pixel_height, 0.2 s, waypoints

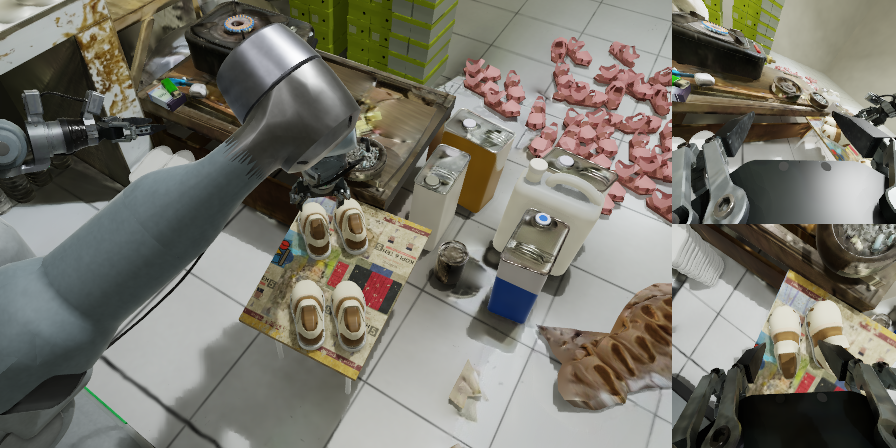R -36 824 706, -6 95 29, 99 2 12, 74. L -380 716 852, 82 25 51, 57 -42 -71, 101. Camera 927, 0 78 63, 100 0 0

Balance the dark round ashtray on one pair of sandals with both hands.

R325201115505512505501 L184130191486501488500
